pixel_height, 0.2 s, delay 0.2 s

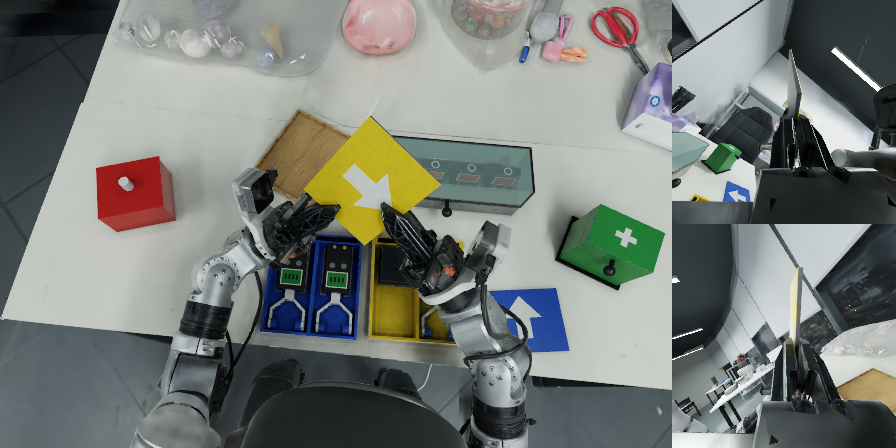R 58 436 177, -62 -46 64, 39 52 76, 3. L -3 464 189, 72 -69 10, -39 -51 -76, 3. Camera 692, 0 94 35, 100 0 0

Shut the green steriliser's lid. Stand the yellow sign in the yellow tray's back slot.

R390210255500500500497 L333209228500501500532
